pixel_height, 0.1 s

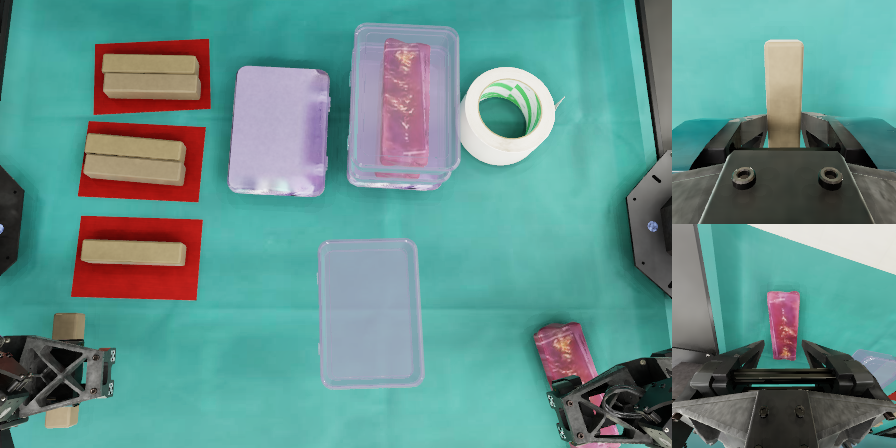R 299 623 -50, 0 100 0, -97 0 -25, 64. L -273 616 -27, -2 100 1, -100 -2 -2, 25. Camera 680, 3 98 21, 100 -3 0

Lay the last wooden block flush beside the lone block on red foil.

R595389057500500500501 L071359071499477498489
